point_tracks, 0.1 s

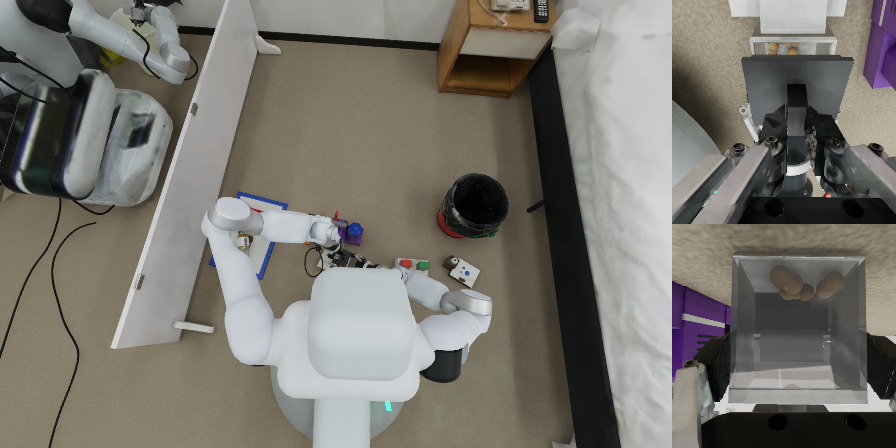R 27 177 1467, -81 -17 56, -39 87 -30, 76. L 25 142 1375, 27 42 86, 39 -87 30, 14. Camera 1491, 0 -32 -95
0: (363.9, 268.2, 1.400)
1: (345.7, 252.5, 1.481)
2: (337.8, 271.2, 1.453)
10: (334.0, 246.6, 1.272)
11: (343.1, 253.0, 1.380)
12: (340.1, 260.0, 1.370)

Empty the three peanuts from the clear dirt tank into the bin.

0: (363.9, 268.2, 1.400)
1: (344.1, 256.4, 1.475)
2: (339.5, 267.2, 1.459)
10: (331.3, 244.6, 1.241)
11: (340.3, 252.9, 1.347)
12: (338.5, 257.1, 1.341)
